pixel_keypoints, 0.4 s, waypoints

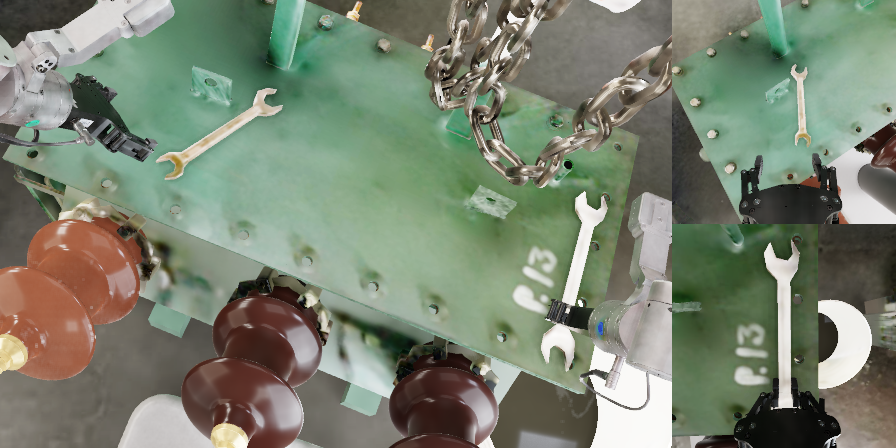R 287 119 891, -5 8 100, 93 37 1, 16. L -234 -115 797, 24 0 97, 63 76 -16, 69. Camera 849, 14 -31 -94

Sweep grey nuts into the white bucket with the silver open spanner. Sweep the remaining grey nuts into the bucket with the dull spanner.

R770652500698624500761661501 L224320500315392500266300500
